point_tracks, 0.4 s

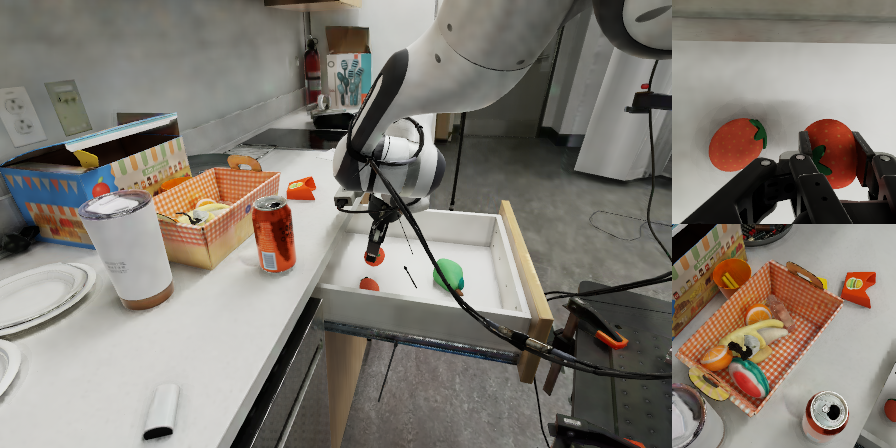R 86 68 816, -14 80 59, 28 -54 80, 33. Camera 547, -3 -88 -47
0: (384.1, 211.2, 0.745)
1: (370.4, 259.8, 0.795)
2: (374.7, 246.3, 0.837)

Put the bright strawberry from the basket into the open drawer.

0: (387.7, 220.0, 0.762)
1: (375.7, 262.0, 0.827)
2: (377.1, 256.6, 0.843)
